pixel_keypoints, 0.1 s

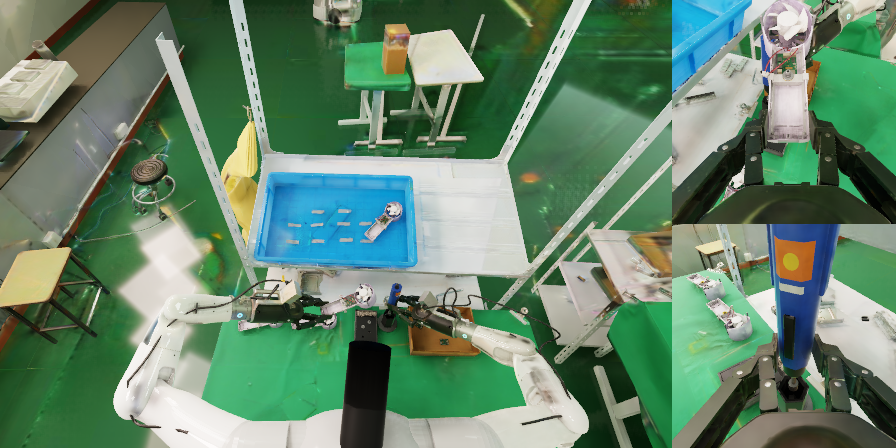R 203 278 1260, -75 -20 63, 59 -63 51, 34. L -28 264 1083, 87 13 48, 27 70 -67, 40. Camera 1335, 1 -63 -78

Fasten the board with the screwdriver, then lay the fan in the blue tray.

R587636504555621511558615497 L458614490495617505493608480
